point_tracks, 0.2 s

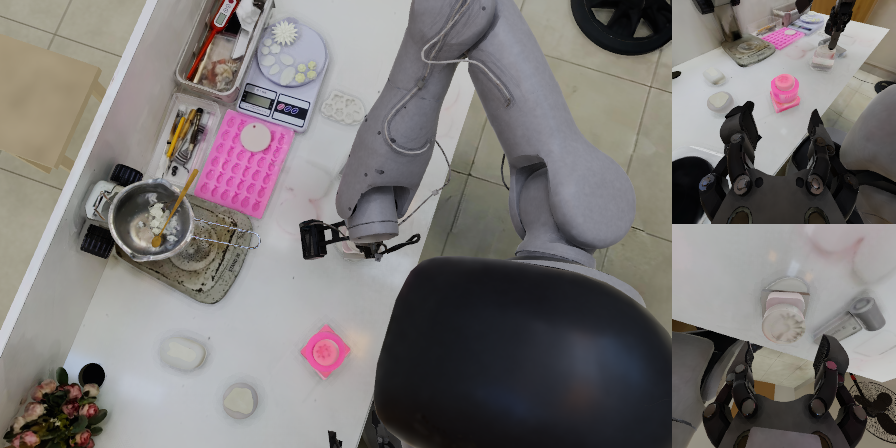R 58 17 1164, 1 18 98, -14 -97 18, 89. L 30 351 1056, -37 -82 43, 92 -38 7, 68. Camera 1235, 0 -18 -98
0: (368.4, 221.2, 1.046)
1: (370.3, 260.4, 1.154)
2: (361.9, 205.3, 1.173)
10: (381.2, 494.7, 1.005)
11: (376.5, 414.9, 1.060)
12: (330.2, 435.1, 1.053)

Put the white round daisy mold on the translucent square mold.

0: (376.2, 203.8, 1.025)
1: (376.9, 245.6, 1.134)
2: (368.3, 189.4, 1.153)
10: (381.3, 494.7, 1.005)
11: (376.7, 414.8, 1.060)
12: (330.1, 435.2, 1.053)
